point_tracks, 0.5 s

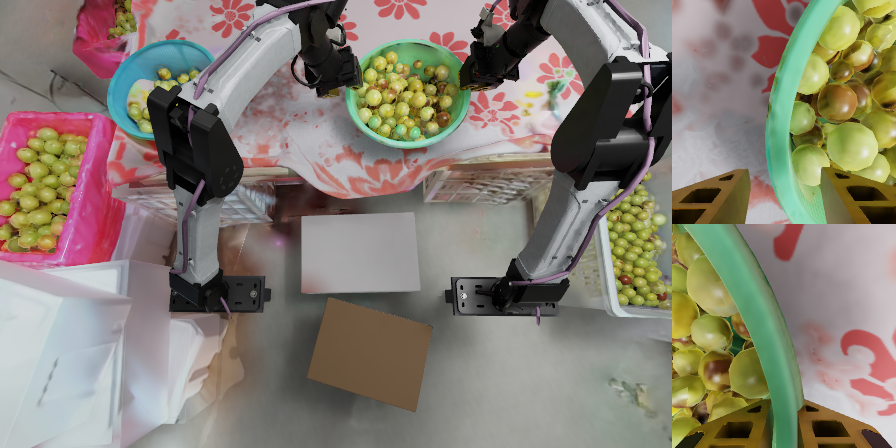R 288 -304 688, -25 14 96, 97 3 25, 10. L 19 -292 673, 39 8 92, 92 -13 -38, 36. Camera 1077, -6 -23 -97
0: (510.4, 48.6, 0.573)
1: (461.4, 84.6, 0.684)
2: (473.3, 86.6, 0.691)
10: (321.0, 56.6, 0.563)
11: (357.4, 84.4, 0.663)
12: (333.1, 92.1, 0.684)

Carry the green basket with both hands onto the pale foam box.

0: (509.9, 48.1, 0.573)
1: (463.7, 83.9, 0.686)
2: (471.6, 85.2, 0.691)
10: (324.9, 66.3, 0.585)
11: (359.4, 91.7, 0.685)
12: (336.1, 98.7, 0.706)
